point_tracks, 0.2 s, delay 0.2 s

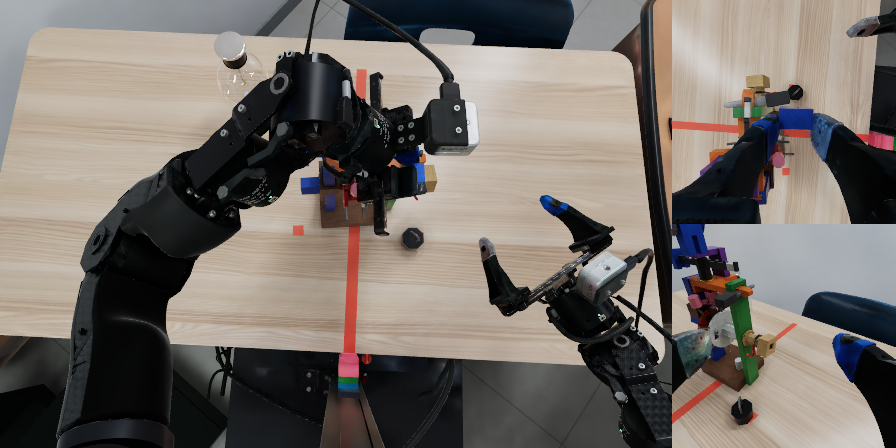R 228 -4 545, -54 -82 18, 84 -53 13, 92. L 88 -56 490, 55 18 81, 0 98 -22, 23. Camera 762, 0 -22 -98
0: (576.9, 301.8, 0.524)
1: (480.7, 244.7, 0.538)
2: (549.9, 198.2, 0.553)
10: (360.1, 138.6, 0.392)
11: (414.2, 192.6, 0.486)
12: (412.6, 156.7, 0.495)

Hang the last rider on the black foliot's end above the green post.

0: (577.0, 301.8, 0.524)
1: (480.7, 244.8, 0.538)
2: (550.1, 198.2, 0.553)
10: (364.4, 97.0, 0.405)
11: (416.9, 147.8, 0.500)
12: (416.4, 131.8, 0.504)
